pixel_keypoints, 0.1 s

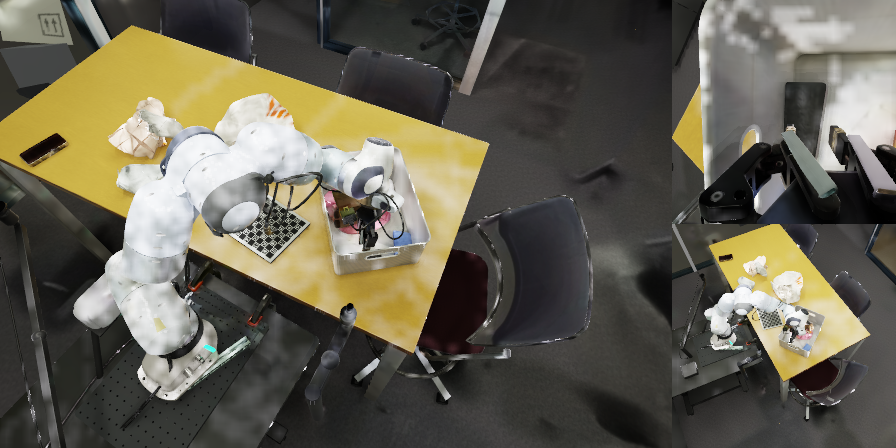R 87 66 1190, -7 81 58, -20 -59 79, 36. Camera 1123, 2 -54 -84

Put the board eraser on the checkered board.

R533485501530543500525523505
